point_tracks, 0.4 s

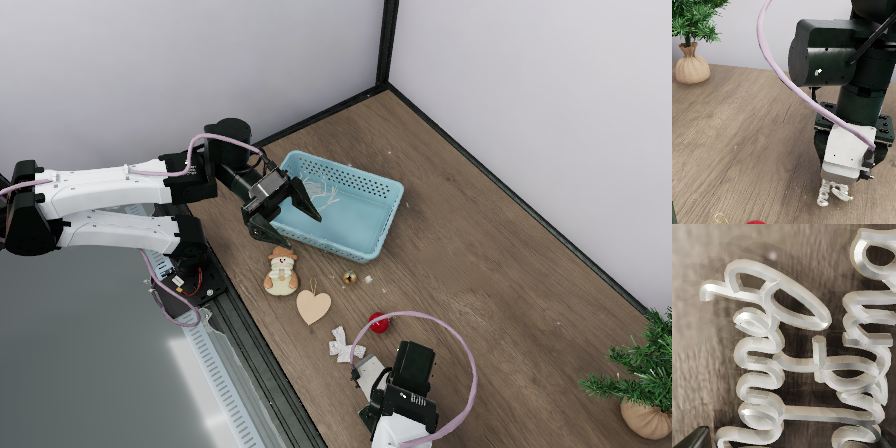R 101 348 739, 4 41 91, 82 -54 21, 50. L -59 10 673, 74 62 -25, -66 63 -41, 71. Camera 832, 0 -54 -84
0: (396.2, 411.8, 0.630)
1: (375.1, 422.9, 0.732)
2: (404.7, 399.0, 0.747)
10: (252.6, 187.4, 0.703)
11: (282.2, 247.2, 0.655)
12: (319.6, 213.2, 0.692)

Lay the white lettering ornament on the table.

0: (395.1, 415.1, 0.632)
1: (368.4, 431.1, 0.730)
2: (406.9, 399.9, 0.751)
10: (252.4, 187.5, 0.703)
11: (281.7, 247.5, 0.654)
12: (319.5, 213.3, 0.692)
